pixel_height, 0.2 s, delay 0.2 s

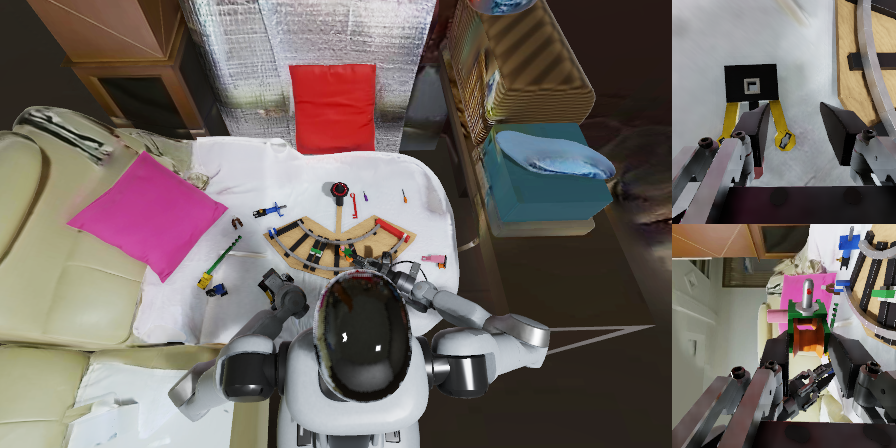R 50 1198 502, -88 1 48, 0 100 0, 30. L -229 1287 446, -29 80 52, 71 -18 68, 44. Camera 1396, 0 88 47, 100 1 0

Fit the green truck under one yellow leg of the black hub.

R351257198500500500470 L276285086490496499501
